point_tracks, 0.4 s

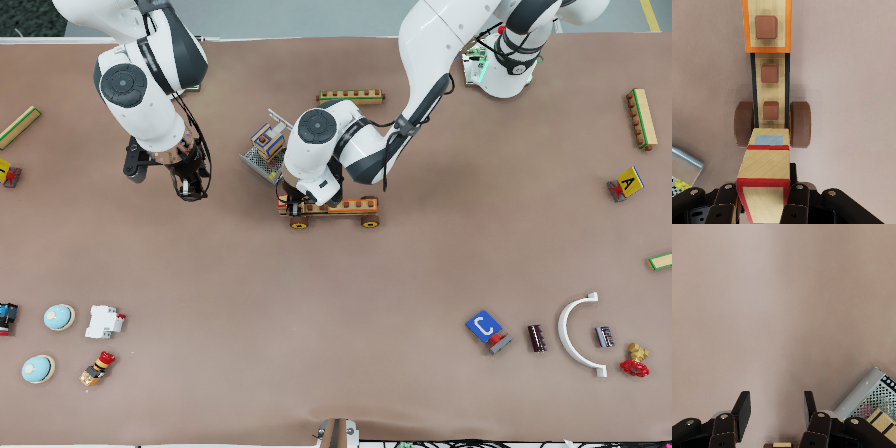R -309 -92 932, 3 34 94, -1 -94 34, 48. L -117 -54 1032, -24 35 91, 1 94 -35, 32. Camera 1038, -2 -35 -94
0: (183.8, 159.0, 0.820)
1: (202.0, 198.0, 0.920)
2: (205.1, 171.5, 0.944)
10: (297.7, 182.7, 0.923)
11: (290.3, 212.5, 1.022)
12: (290.8, 194.1, 1.041)

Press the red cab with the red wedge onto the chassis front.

0: (184.0, 159.0, 0.820)
1: (202.2, 197.9, 0.921)
2: (205.2, 171.5, 0.944)
10: (300.4, 187.1, 0.949)
11: (294.2, 209.4, 1.055)
12: (294.4, 202.3, 1.062)
